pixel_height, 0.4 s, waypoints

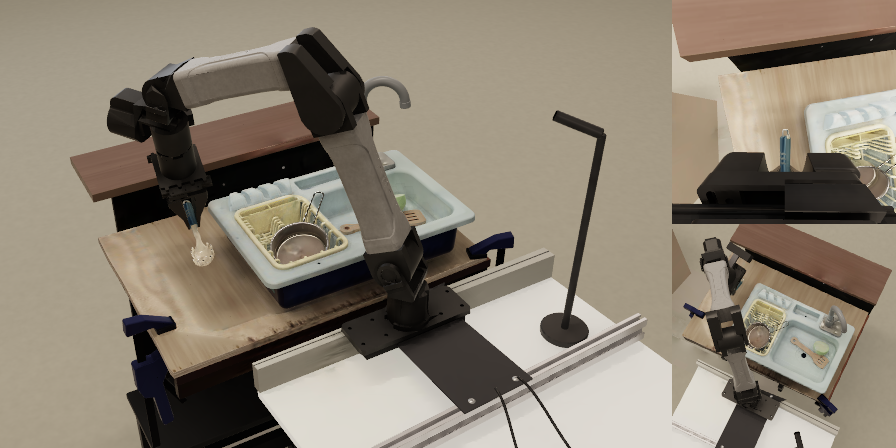R -237 795 1165, -1 95 32, 94 -10 31, 12. Camera 911, 0 57 82, 100 0 0

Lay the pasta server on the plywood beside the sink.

R173247071492489507488
